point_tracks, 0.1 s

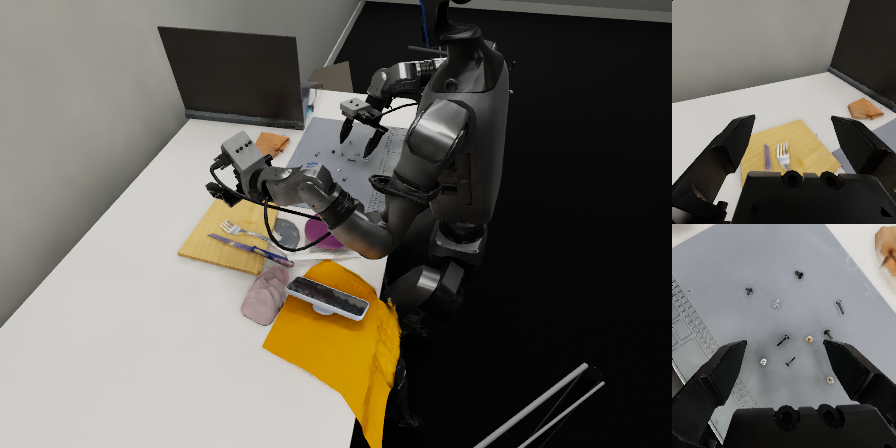R 46 -195 1107, -42 86 29, -67 -51 54, 81. L -204 -92 824, -72 -20 66, 63 -58 51, 82. Camera 670, 0 -72 -69
0: (375.6, 101.9, 1.072)
1: (368.3, 155.2, 1.080)
2: (340.8, 138.5, 1.134)
10: (266.8, 184.1, 0.745)
11: (247.3, 161.1, 0.850)
12: (205.9, 189.5, 0.798)

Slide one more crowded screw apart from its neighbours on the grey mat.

0: (379.0, 97.4, 1.080)
1: (370.9, 150.0, 1.083)
2: (343.1, 133.6, 1.138)
10: (266.9, 184.0, 0.744)
11: (247.3, 161.1, 0.850)
12: (206.0, 189.4, 0.798)
